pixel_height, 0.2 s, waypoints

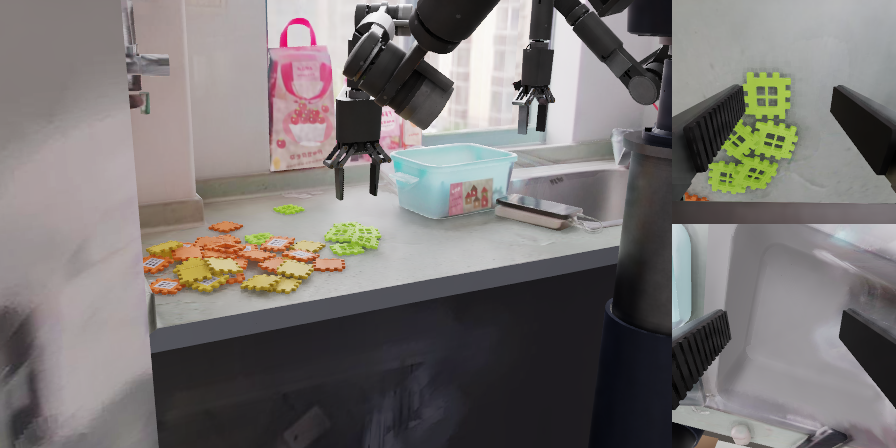R 460 272 1648, -2 100 -4, 70 4 71, 75. L 41 345 1349, -2 100 5, 91 -1 41, 66. Camera 409, 0 29 96, 100 0 0

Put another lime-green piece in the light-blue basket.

L349212034494499502502
